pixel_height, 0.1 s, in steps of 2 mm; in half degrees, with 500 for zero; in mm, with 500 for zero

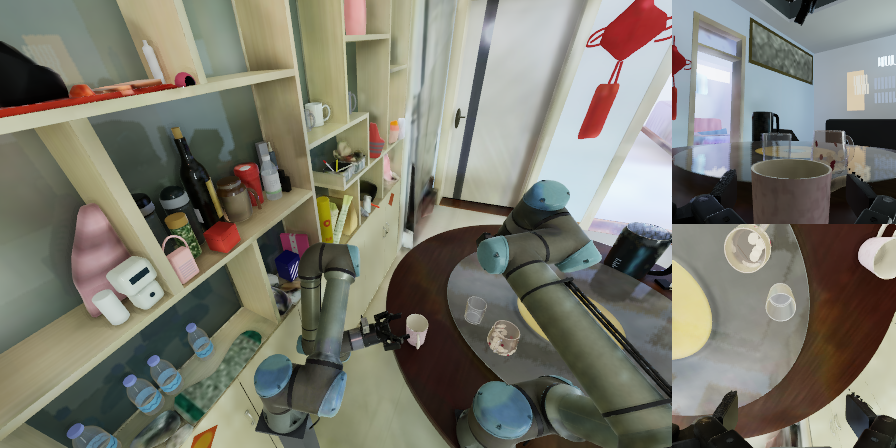R 468 584 659, 7 89 44, -99 -1 17, 88. L 188 898 631, 98 -13 15, 15 -1 -99, 88. Camera 996, -5 55 83, 100 9 0

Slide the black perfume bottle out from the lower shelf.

L411316080499495495500
